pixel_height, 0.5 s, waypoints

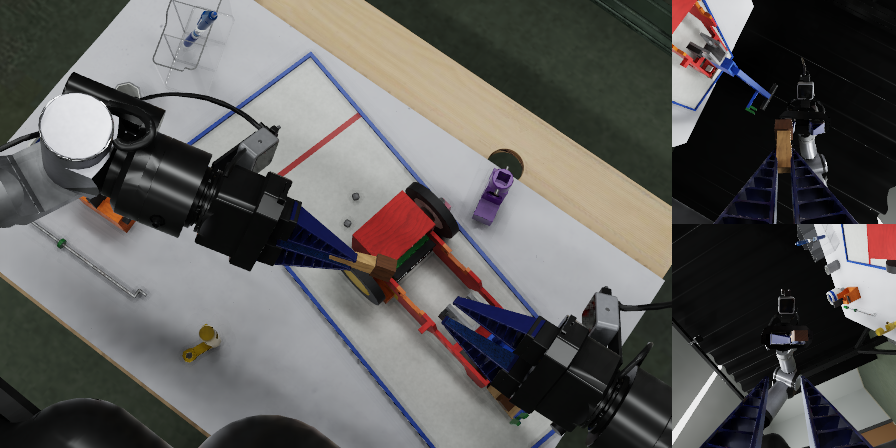R 117 904 136, -80 7 60, -21 90 -39, 34. L 9 924 195, 93 24 -29, 34 -87 36, 14. Camera 1197, 0 97 24, 100 0 0

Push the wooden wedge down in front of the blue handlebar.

R459314293500500500499 L365268287497502489486
